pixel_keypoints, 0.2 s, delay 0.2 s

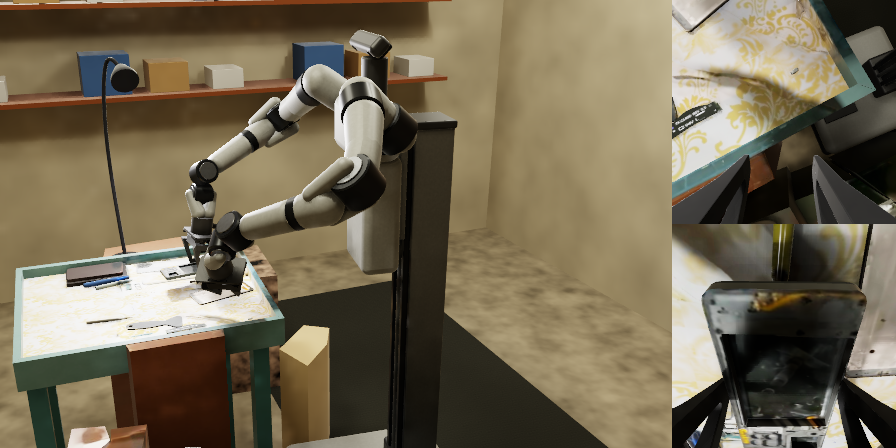R -375 108 1902, -16 96 24, 51 29 -81, 67. L -241 151 1586, 9 59 80, 99 5 -14, 40. Base. Camera 812, 0 -94 -34

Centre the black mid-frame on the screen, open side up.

R379500490369558487380571493 L375554483403601482375595486 B500500500
